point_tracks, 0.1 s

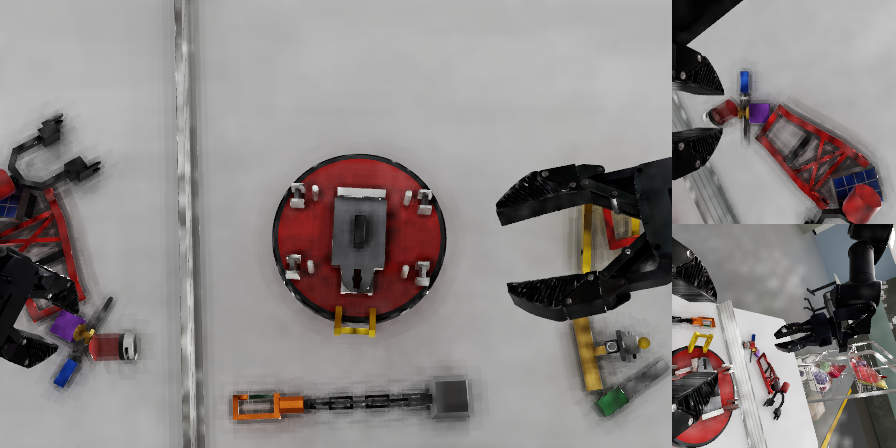R 143 24 882, -94 21 27, -5 -86 51, 65. L -259 90 982, 21 27 94, 44 -88 16, 30. Camera 1071, 0 -25 -97
0: (661.5, 221.7, 0.850)
1: (518.6, 299.2, 0.860)
2: (504.9, 208.6, 0.904)
10: (-16.5, 295.9, 0.869)
11: (64.5, 298.4, 0.986)
12: (38.0, 347.9, 0.978)

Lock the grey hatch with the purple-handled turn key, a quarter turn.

0: (661.5, 222.0, 0.850)
1: (518.6, 299.8, 0.860)
2: (504.9, 208.4, 0.904)
10: (-16.2, 294.8, 0.870)
11: (64.5, 297.2, 0.987)
12: (37.9, 347.1, 0.979)
